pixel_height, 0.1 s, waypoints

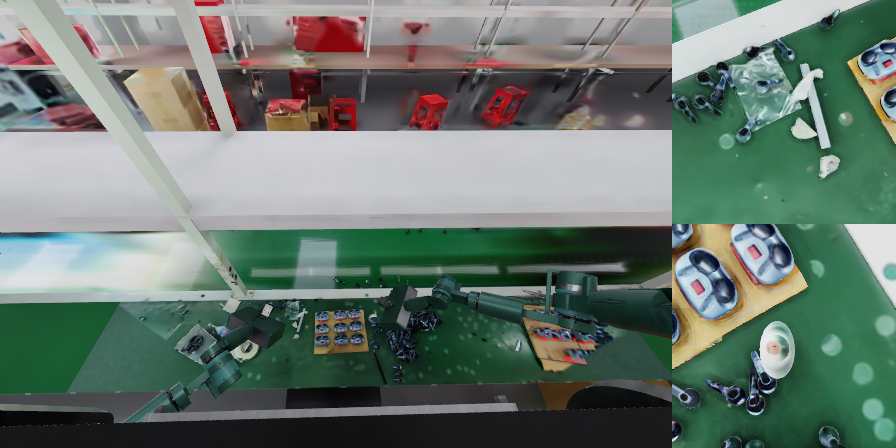R 175 910 323, -44 87 23, 47 0 88, 80. L -210 841 282, 26 79 56, 92 -2 -40, 80. Base. Camera 1050, 1 76 64, 100 -1 0

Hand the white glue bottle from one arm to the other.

R379310139500500500500 L293318206506522491500 B500500500
